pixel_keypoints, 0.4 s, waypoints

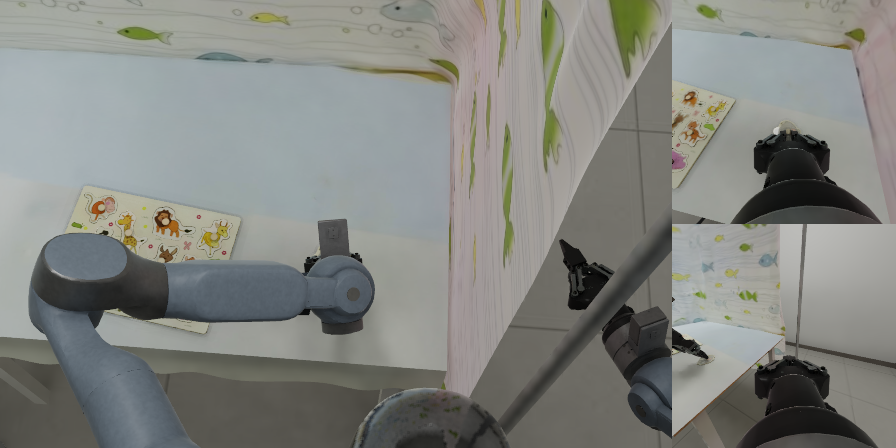R 361 32 1420, -33 -69 65, 94 -31 15, 0. L -8 60 1520, -4 -10 99, 100 -8 3, 12. Camera 1425, 0 -41 -91

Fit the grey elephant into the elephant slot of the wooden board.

R764613500719533500731527500 L492561484495545485483546485
